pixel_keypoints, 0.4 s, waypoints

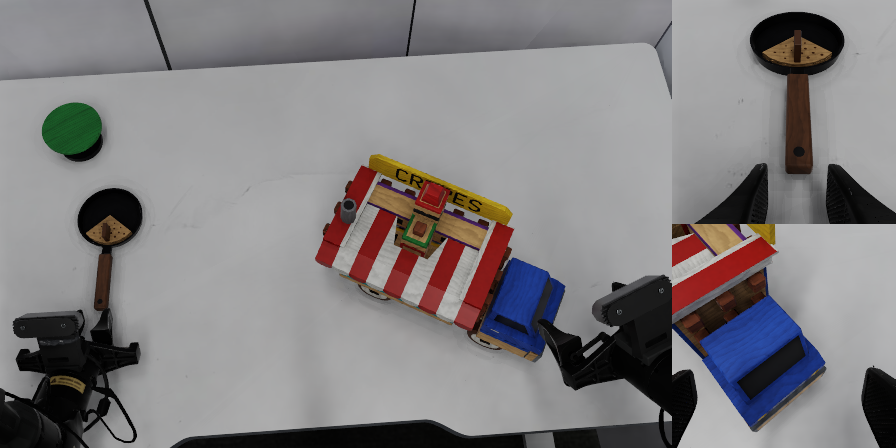R 267 95 759, -32 -35 88, 90 -40 17, 86. L -320 126 931, -5 -52 85, 100 -6 2, 30. Camera 940, 0 -40 -92

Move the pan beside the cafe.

R827720500703663499789600500 L241710533286616529246620530
